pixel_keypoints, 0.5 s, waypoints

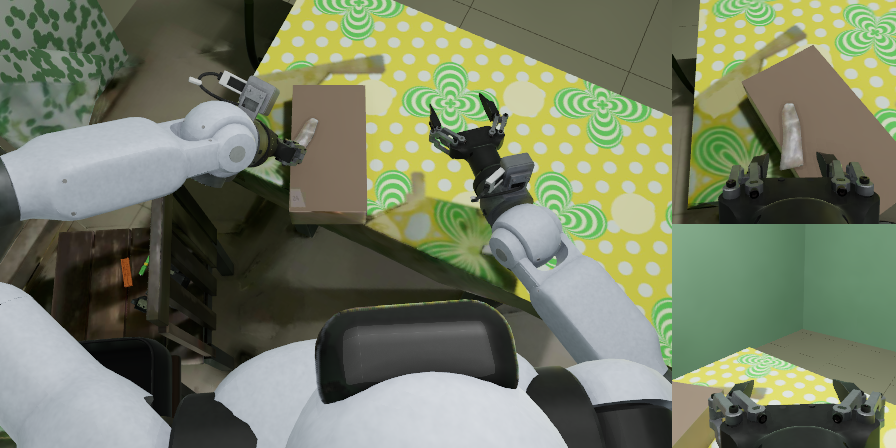R 207 -214 1020, -23 -81 55, 97 -22 7, 89. L -84 -140 1037, 24 -11 97, 87 48 -16, 55. Camera 1736, 0 -32 -95

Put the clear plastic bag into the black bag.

R643393500587327500649306500 L445364551483388546447359546
